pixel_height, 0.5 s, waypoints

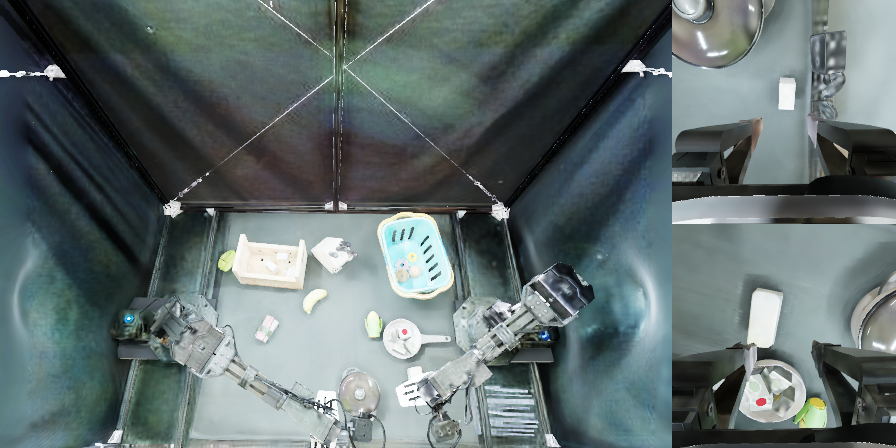R 226 1077 58, 0 100 0, -97 0 -24, 41. L -28 1108 -27, -1 100 0, -6 0 -100, 41. Camera 1225, 1 90 44, 100 -1 0

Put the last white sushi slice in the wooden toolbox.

R418388147500500500501 L321427110499503498499
